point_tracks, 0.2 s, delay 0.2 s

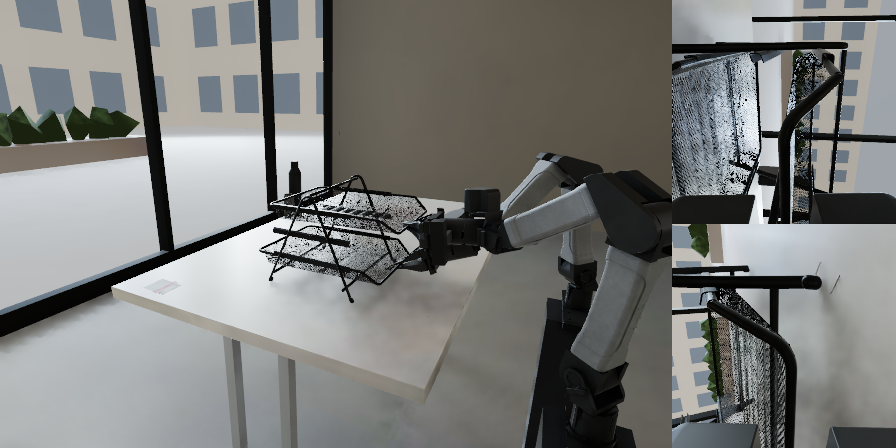R 168 109 1073, -82 24 52, 33 94 10, 7. L 174 2 973, -87 -3 48, -9 -97 -23, 4. Camera 455, 0 -96 -28
0: (442.2, 256.0, 1.011)
1: (397.4, 260.2, 1.072)
2: (400.6, 269.6, 1.075)
10: (459.0, 226.3, 0.915)
11: (407.9, 219.8, 0.970)
12: (408.4, 229.6, 0.976)

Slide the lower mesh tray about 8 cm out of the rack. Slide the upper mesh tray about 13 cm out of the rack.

0: (462.9, 259.6, 0.992)
1: (416.6, 265.6, 1.054)
2: (419.1, 272.6, 1.056)
10: (492.4, 232.4, 0.881)
11: (437.4, 226.8, 0.937)
12: (437.8, 235.1, 0.942)
